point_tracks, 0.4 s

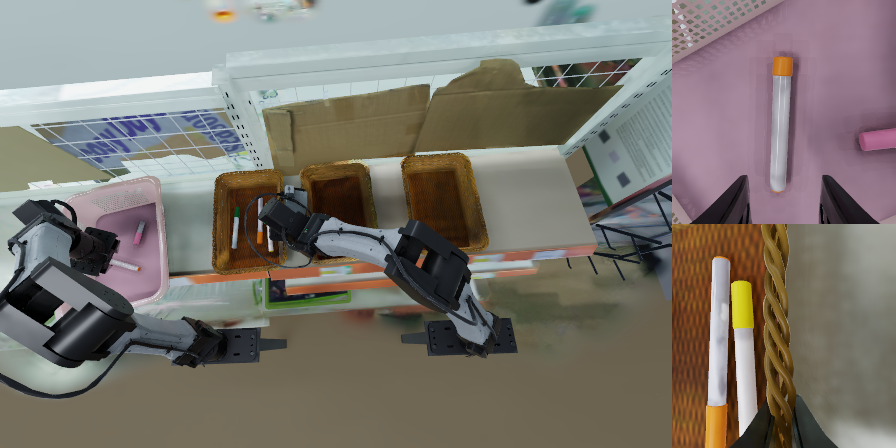R -144 -1 857, -41 -13 90, 90 6 42, 8. L -567 86 798, -20 29 94, 21 -92 33, 35. Camera 846, -3 -34 -94
0: (295.9, 230.4, 0.749)
1: (277.4, 223.3, 0.851)
2: (287.7, 224.0, 0.863)
10: (83.8, 247.7, 0.686)
11: (114.3, 247.9, 0.807)
12: (104.5, 268.8, 0.789)

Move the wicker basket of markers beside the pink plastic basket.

0: (296.2, 227.8, 0.752)
1: (272.1, 220.5, 0.847)
2: (293.5, 222.3, 0.872)
10: (86.5, 249.7, 0.697)
11: (116.5, 249.5, 0.819)
12: (106.5, 269.7, 0.801)
